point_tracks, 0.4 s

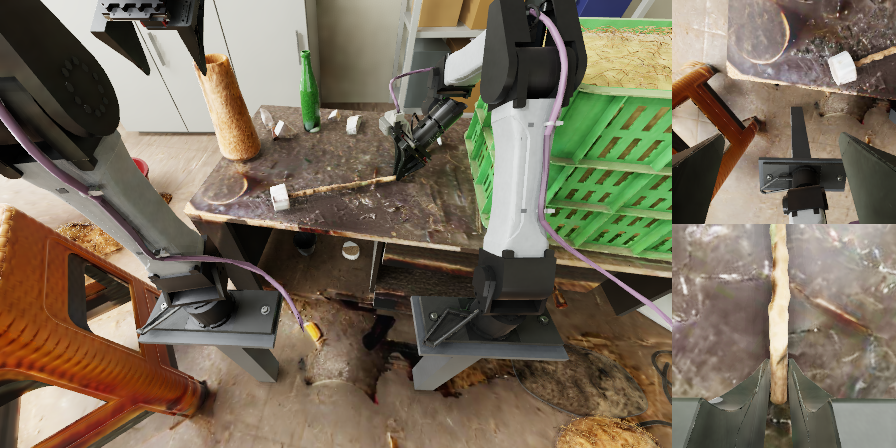R 159 -129 691, -66 63 41, -31 -72 62, 13. L -251 -249 411, 2 22 98, 100 2 -2, 87. Camera 917, -2 -65 -76
0: (434.6, 138.8, 0.642)
1: (400.1, 178.0, 0.680)
2: (394.4, 170.3, 0.701)
10: (106.3, -25.0, 0.294)
11: (207.5, 63.0, 0.410)
12: (139.2, 62.7, 0.412)

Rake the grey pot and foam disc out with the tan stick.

0: (435.8, 124.9, 0.606)
1: (399.0, 166.3, 0.648)
2: (395.2, 161.8, 0.661)
